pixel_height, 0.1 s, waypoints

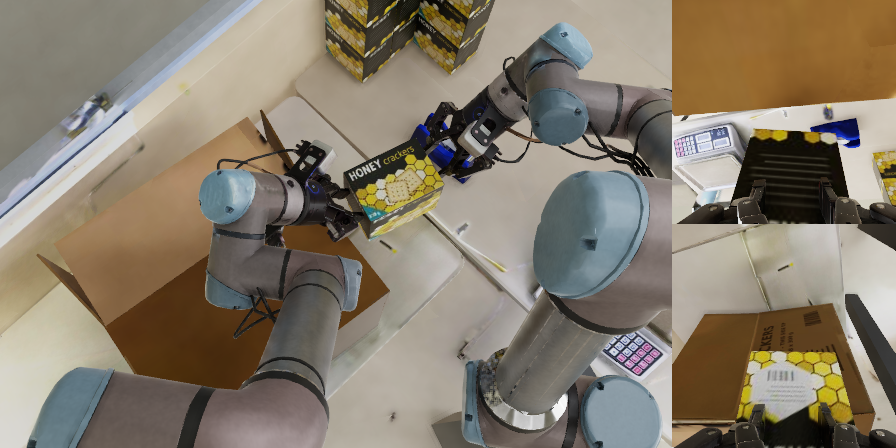R 171 1093 464, -57 77 -29, 46 1 -89, 45. L 25 1097 388, 59 77 23, -46 9 88, 46. Camera 1574, 0 95 31, 100 0 0

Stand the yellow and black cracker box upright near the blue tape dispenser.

R442164474499502500499 L362201474500503499499
